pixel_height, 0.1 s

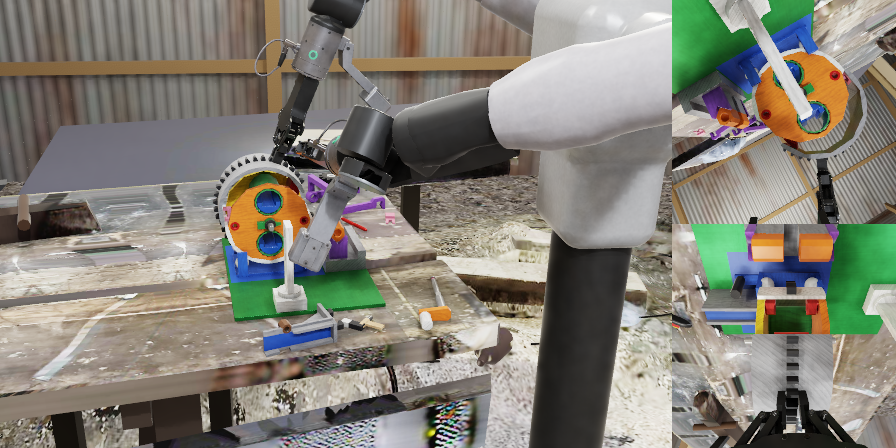R -95 333 1177, -39 92 -6, 20 2 -98, 11. L -15 314 1074, -20 31 93, -90 -44 -5, 57. Camera 531, 0 36 93, 100 0 0

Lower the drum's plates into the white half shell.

R280160189500499501489 L326162217500500500499
